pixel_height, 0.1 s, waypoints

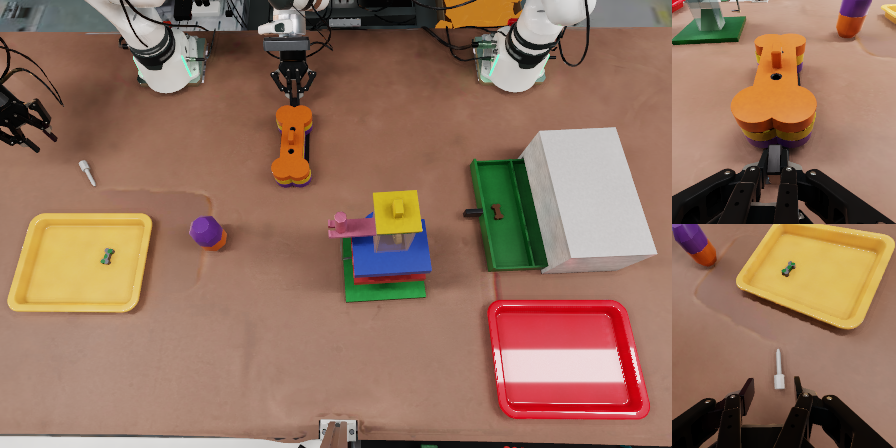R -770 895 568, 35 88 -32, -86 16 -48, 50. L -144 1000 763, -1 67 -75, -100 1 2, 17. Camera 1039, -2 93 35, 100 2 0

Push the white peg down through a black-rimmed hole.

R064143088472496504501 L295102039500499501483
